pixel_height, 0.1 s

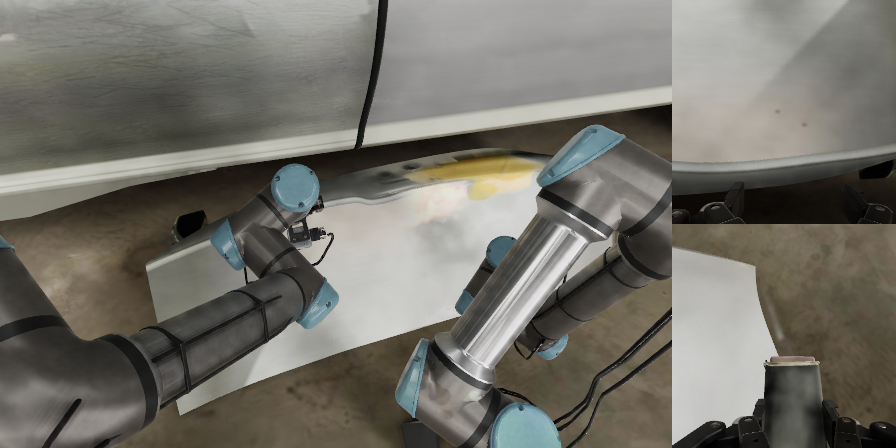R 563 1144 352, 45 89 3, -14 11 -99, 48. L -36 934 438, -8 95 29, -96 0 -27, 80. Camera 1432, 7 91 41, 100 -8 0

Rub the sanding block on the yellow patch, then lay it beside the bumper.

R515325205491522497460 L286217503500500500507
